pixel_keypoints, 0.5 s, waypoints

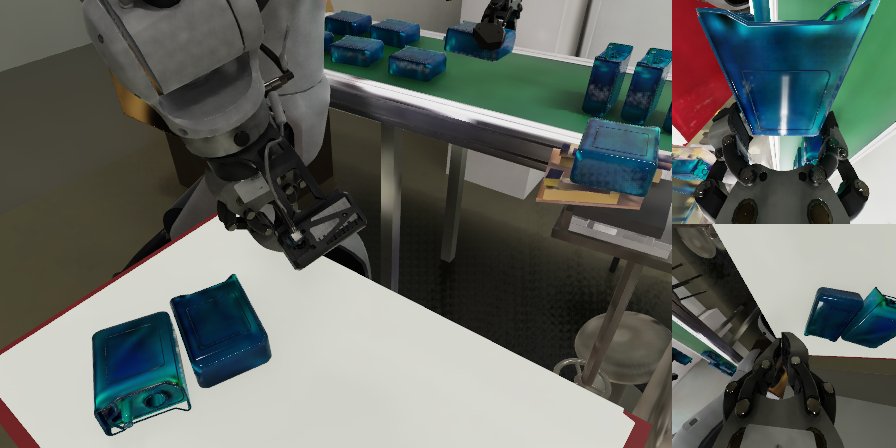R -58 11 534, 22 62 76, -81 55 -21, 0. L 333 -373 1046, -2 82 57, 60 -44 67, 101. Camera 501, -5 -79 -61

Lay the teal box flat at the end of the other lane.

R379514446418644431398657426 L675152565673231549658246581
